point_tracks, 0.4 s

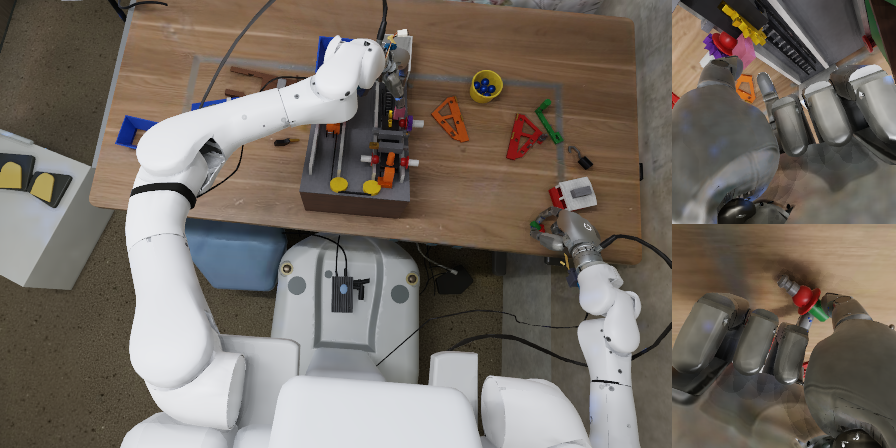R 503 5 1037, -26 8 96, -67 70 -25, 12, tips -56 -150 233, -55 -171 234, -29 -143 139, -8 -144 134, 11 -149 126. L 142 -282 934, 8 53 84, 4 -85 53, 19, tips -62 152 219, -61 180 220, -33 153 124, -12 156 120, 8 161 112. Camera 1037, 0 -20 -98
0: (573.9, 221.6, 0.922)
1: (538.3, 221.5, 1.041)
2: (531.4, 230.2, 1.033)
3: (-0.056, -0.150, 0.233)
4: (-0.055, -0.171, 0.234)
5: (-0.029, -0.143, 0.139)
6: (-0.008, -0.144, 0.134)
7: (0.011, -0.149, 0.126)
10: (401.2, 54.0, 0.833)
11: (397.8, 94.5, 0.944)
12: (398.5, 106.4, 0.924)
13: (-0.062, 0.152, 0.219)
14: (-0.061, 0.180, 0.220)
15: (-0.033, 0.153, 0.124)
16: (-0.012, 0.156, 0.120)
17: (0.008, 0.161, 0.112)

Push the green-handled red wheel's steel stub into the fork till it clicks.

0: (581.4, 218.5, 0.893)
1: (542.7, 220.2, 1.011)
2: (538.2, 225.9, 1.006)
3: (-0.057, -0.150, 0.233)
10: (401.3, 54.0, 0.832)
11: (397.9, 94.1, 0.945)
12: (398.6, 106.8, 0.923)
14: (-0.061, 0.179, 0.220)
